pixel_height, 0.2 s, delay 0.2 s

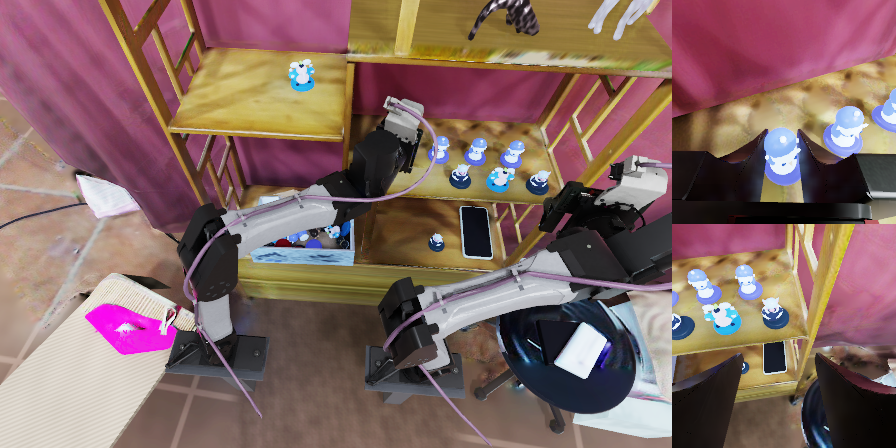R 417 515 377, 20 21 96, 98 1 -20, 71. L 159 556 581, 47 0 88, 88 0 -47, 29. Camera 900, 1 84 54, 100 -1 0

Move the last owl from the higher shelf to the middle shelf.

R570205385500500500501 L405142331499499502485
